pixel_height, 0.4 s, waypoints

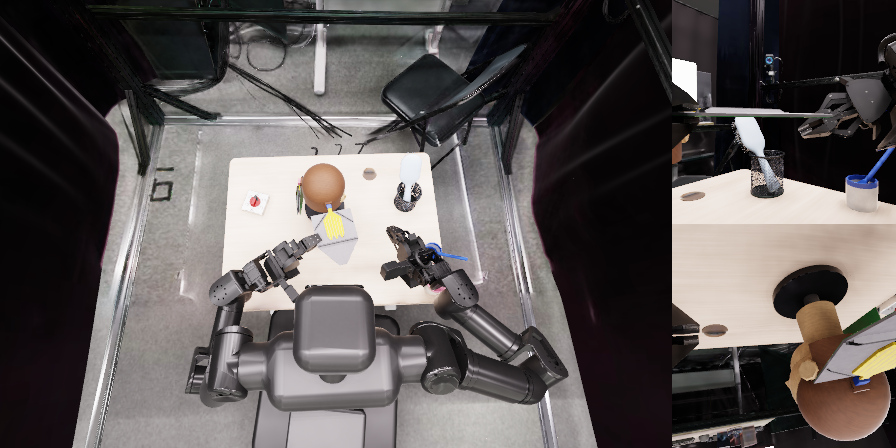R 191 1099 369, -45 44 78, 2 -87 50, 0. L -48 1070 332, 84 -1 54, 0 100 1, 2. Camera 1270, 1 94 33, 100 -1 0

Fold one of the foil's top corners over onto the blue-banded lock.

R371224170525460497500 L317239200500500500498
